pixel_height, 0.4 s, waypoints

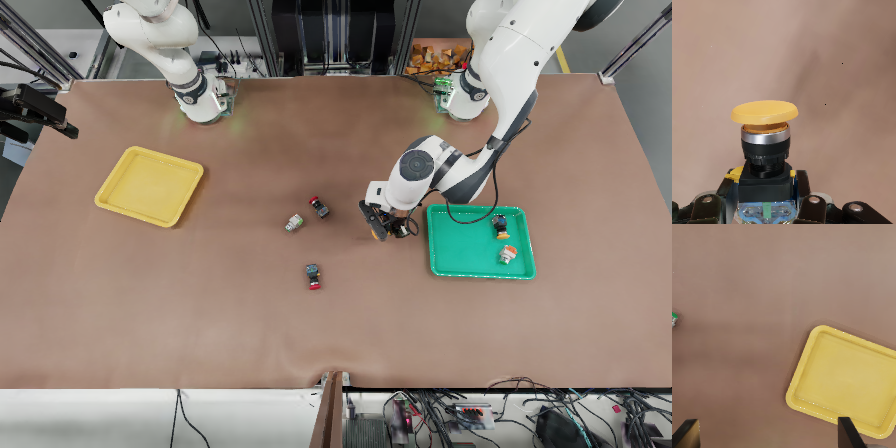R -511 403 312, 3 100 9, -100 3 -7, 84. L 155 843 293, 0 100 -4, -48 3 88, 37. Camera 939, -2 94 34, 100 2 0

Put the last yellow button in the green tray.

L446216108504442501463
